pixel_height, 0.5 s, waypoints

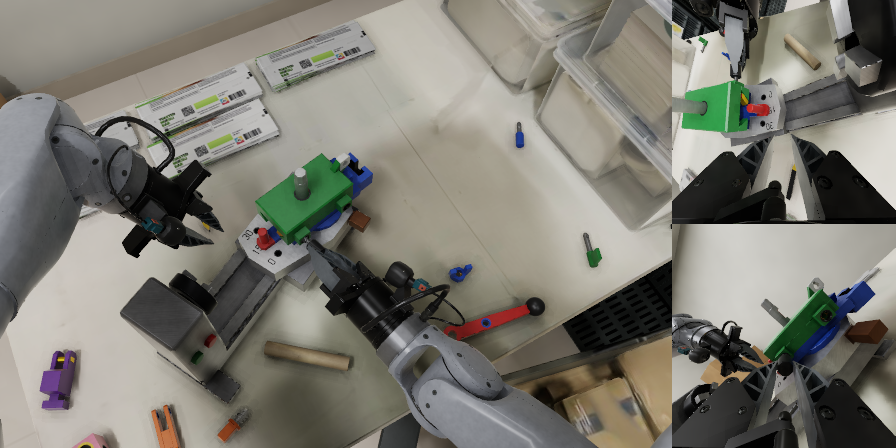R -25 702 320, -67 1 75, 50 75 43, 17. L -171 697 347, 50 87 4, -67 41 -62, 20. Camera 809, 0 89 46, 100 0 0

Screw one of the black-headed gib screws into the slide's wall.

R318252106452501553483 L211232112500500500501
